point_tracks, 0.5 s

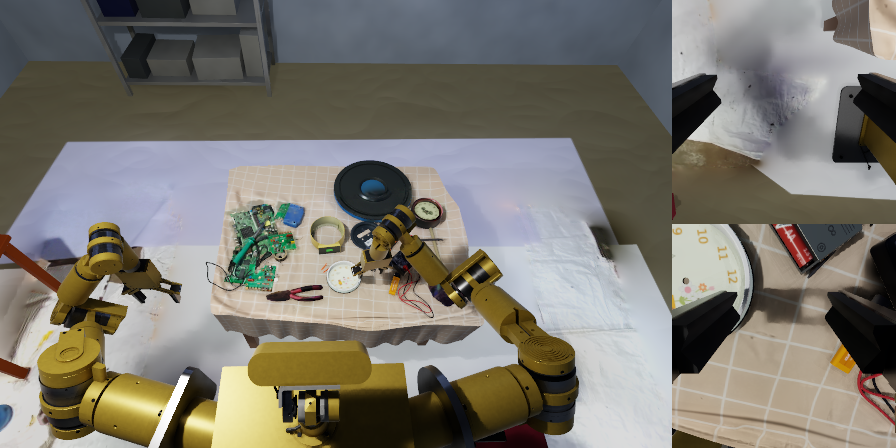R 119 170 1329, -1 36 93, 98 -19 8, 64. L -535 237 1175, -2 58 82, 100 0 3, 91. Camera 1248, 2 -57 -82
0: (373.6, 263.7, 1.217)
1: (358.4, 275.3, 1.325)
2: (381.7, 270.6, 1.332)
10: (147.1, 283.6, 1.077)
11: (180.3, 300.9, 1.177)
12: (143.7, 301.3, 1.174)

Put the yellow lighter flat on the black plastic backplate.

0: (389.6, 268.5, 1.216)
1: (375.4, 273.8, 1.334)
2: (399.5, 277.1, 1.325)
10: (147.1, 283.6, 1.077)
11: (180.2, 300.9, 1.177)
12: (143.6, 301.3, 1.173)
